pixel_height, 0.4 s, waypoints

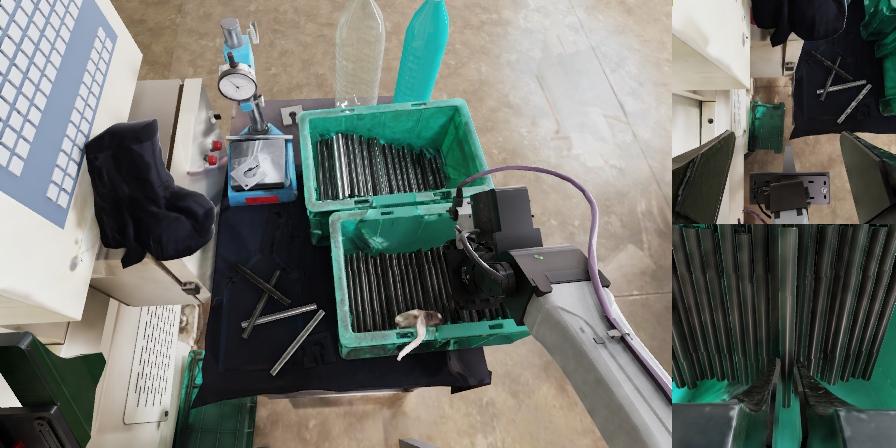R 198 612 171, -3 94 34, 100 0 10, 10. L -246 337 35, -4 59 81, 100 0 4, 87. Camera 706, 0 90 44, 100 0 0

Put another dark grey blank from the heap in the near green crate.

R458290085499500500515 L035365369500500500501
